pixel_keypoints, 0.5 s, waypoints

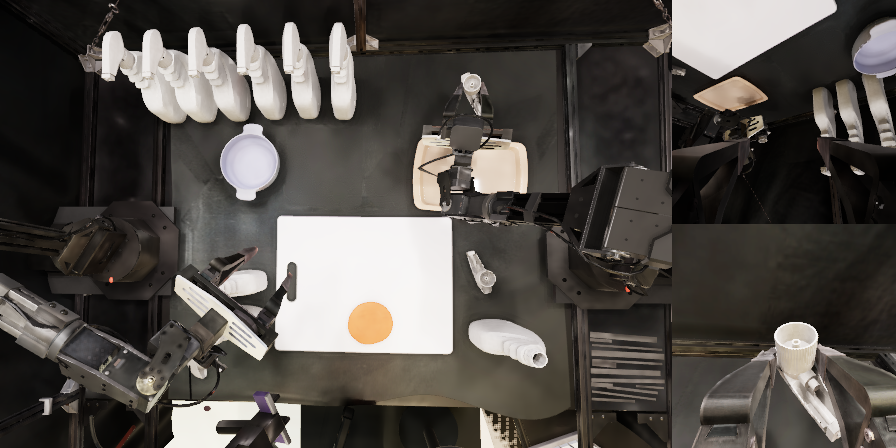R 246 -245 748, 15 -98 10, 95 12 -29, 30. L -98 63 600, 47 -52 71, -80 -58 11, 57. Camera 856, -7 -7 -100

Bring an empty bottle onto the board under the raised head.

R630424441620318411632314408 L261718557345632525360711517
